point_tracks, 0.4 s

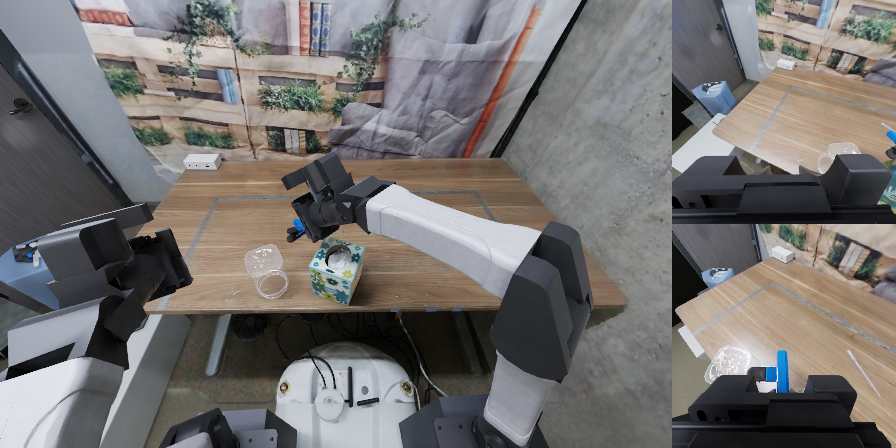R -56 25 602, -49 9 86, 74 -48 47, 20. L -312 96 470, -34 -20 92, 91 -31 27, 44. Camera 627, -1 -69 -72
0: (337.8, 230.8, 0.498)
1: (306.7, 238.3, 0.592)
2: (319.5, 230.3, 0.611)
10: (149.8, 306.2, 0.360)
11: (190.2, 268.1, 0.479)
12: (153.5, 280.3, 0.462)

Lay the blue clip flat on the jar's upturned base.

0: (319.7, 235.6, 0.468)
1: (289.8, 242.8, 0.561)
2: (300.9, 235.1, 0.577)
10: (151.8, 310.0, 0.367)
11: (191.4, 274.2, 0.487)
12: (155.3, 286.8, 0.469)
